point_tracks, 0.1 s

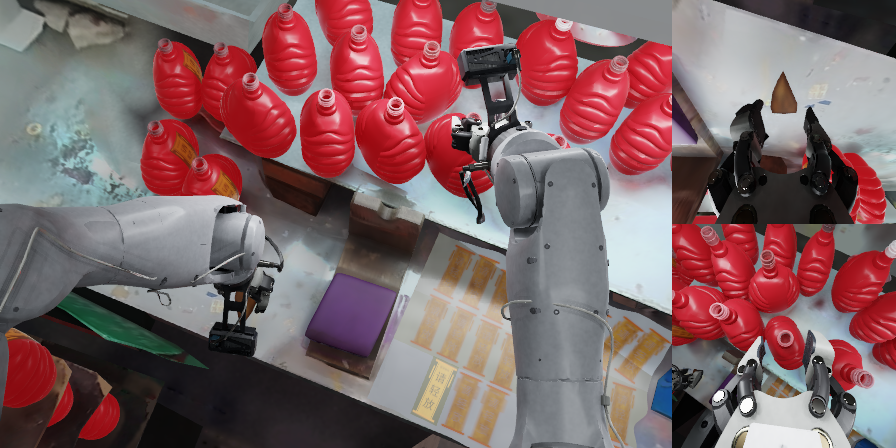R 195 -145 886, -13 -44 89, 99 -16 7, 55. L -153 114 1054, -1 39 92, -99 -12 5, 51. Camera 1037, 0 -40 -92
0: (507.7, 149.1, 0.779)
1: (449.7, 124.2, 0.883)
2: (502.1, 116.3, 0.888)
10: (233.8, 269.3, 0.944)
11: (223.0, 290.2, 1.056)
12: (265.1, 295.7, 1.053)

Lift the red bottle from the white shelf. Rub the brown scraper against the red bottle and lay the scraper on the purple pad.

0: (505.7, 149.1, 0.784)
1: (448.7, 124.6, 0.889)
2: (499.6, 116.9, 0.894)
10: (234.6, 270.4, 0.947)
11: (224.2, 291.3, 1.059)
12: (265.8, 296.6, 1.056)
